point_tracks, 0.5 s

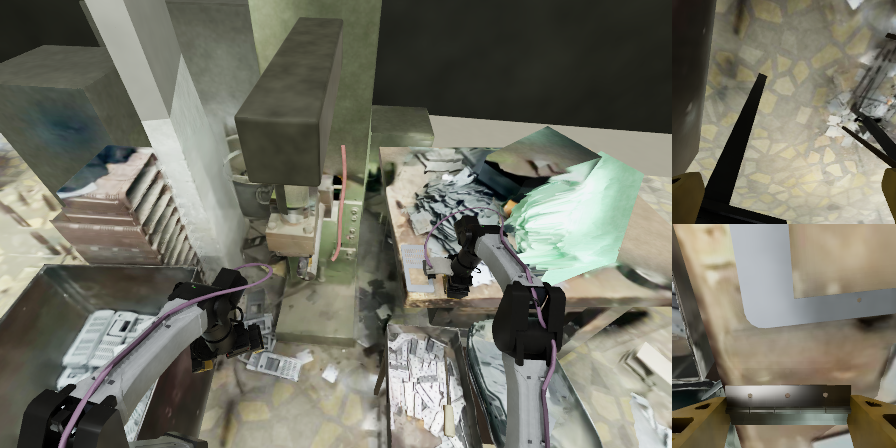R 340 180 934, -10 63 77, 10 -77 64, 59. L -238 304 710, -1 70 71, 94 -24 25, 94. Camera 822, 1 -70 -72
0: (465.5, 262.7, 0.841)
1: (450.5, 295.7, 0.909)
2: (447.1, 272.5, 0.959)
10: (218.8, 332.4, 0.625)
11: (257.3, 347.9, 0.724)
12: (206.6, 365.1, 0.696)

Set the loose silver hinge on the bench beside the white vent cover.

0: (464.4, 263.2, 0.856)
1: (449.4, 293.7, 0.928)
2: (446.3, 275.3, 0.969)
10: (218.8, 332.5, 0.625)
11: (257.4, 347.9, 0.724)
12: (206.4, 365.2, 0.696)
